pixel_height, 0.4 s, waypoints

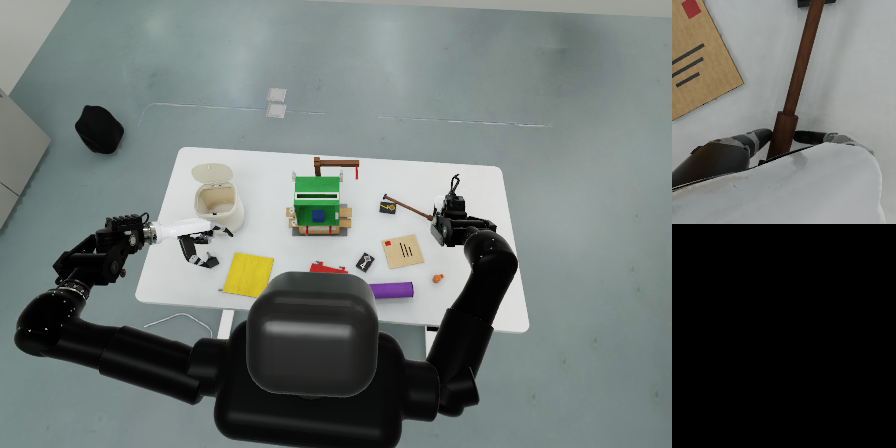R 308 1096 596, -25 97 -3, 25 9 97, 17, tips -25 136 200, -33 172 214, -39 127 163, -60 130 156, -82 134 150. L -320 942 416, 66 58 -48, 52 10 85, 91, tips 26 92 187, 23 213 189, 37 127 148, 58 132 141, 79 136 135. Camera 1099, -1 88 47, 100 1 0

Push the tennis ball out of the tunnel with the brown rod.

R417218005489465499483
